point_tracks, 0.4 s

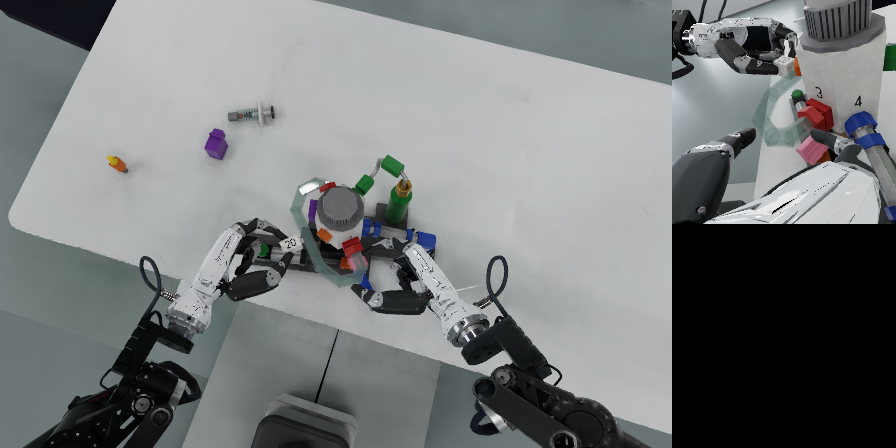R 38 64 645, -92 -5 38, 26 -81 52, 48, tips -1 95 197, -1 171 206, -11 117 143, -31 122 144, -48 129 144. L -68 31 647, 95 -24 22, -29 -92 27, 17, tips 26 107 197, 28 156 205, 31 119 145, 50 121 142, 66 128 140. Camera 760, -2 -27 -96
0: (450.0, 277.7, 0.599)
1: (357.0, 290.9, 0.627)
2: (368.4, 248.9, 0.663)
3: (-0.001, 0.095, 0.197)
4: (-0.001, 0.171, 0.206)
5: (-0.011, 0.117, 0.143)
6: (-0.031, 0.122, 0.144)
7: (-0.048, 0.129, 0.144)
10: (200.8, 268.3, 0.620)
11: (283.8, 234.2, 0.652)
12: (290.7, 258.6, 0.642)
13: (0.026, 0.107, 0.197)
14: (0.028, 0.156, 0.205)
15: (0.031, 0.119, 0.145)
16: (0.050, 0.121, 0.142)
17: (0.066, 0.128, 0.140)

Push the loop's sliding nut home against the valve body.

0: (457.5, 279.8, 0.593)
1: (362.7, 294.8, 0.620)
2: (374.9, 248.5, 0.659)
10: (201.9, 269.1, 0.620)
11: (286.7, 240.9, 0.649)
12: (290.4, 254.2, 0.644)
13: (0.026, 0.106, 0.197)
16: (0.049, 0.121, 0.142)
